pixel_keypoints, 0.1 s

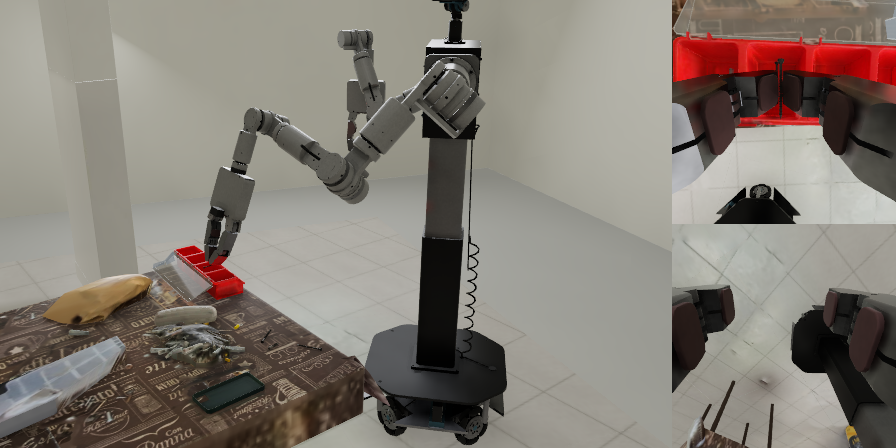R 121 -313 2786, 0 95 33, 98 7 -21, 101. L -371 116 2009, -29 95 14, -57 -29 77, 16. Base. Head 53 44. Camera 864, 0 -94 -34

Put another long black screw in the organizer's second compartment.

R529346500515387500543389500 L389505502376559500380563503 B500500500
